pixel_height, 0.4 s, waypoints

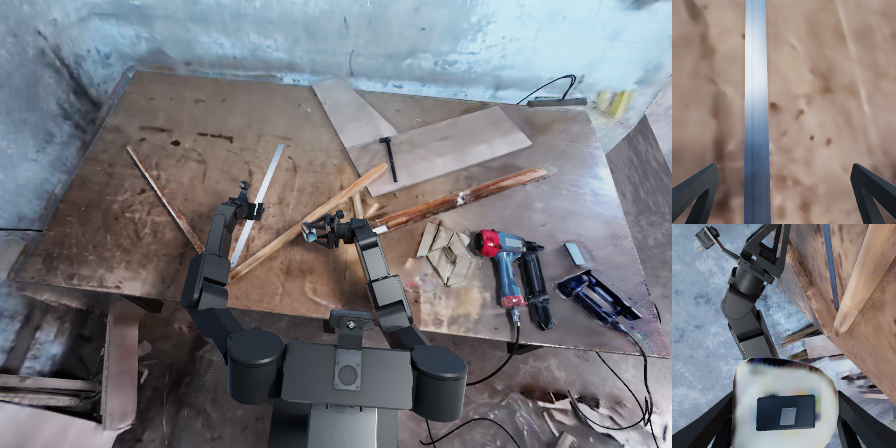R -62 1093 569, -98 18 5, 15 93 -34, 63. L -306 1180 721, 25 77 58, 96 -9 -28, 88. Camera 1271, 2 88 48, 100 -2 0

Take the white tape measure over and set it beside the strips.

R308232175494500509459 L264222130527523464506
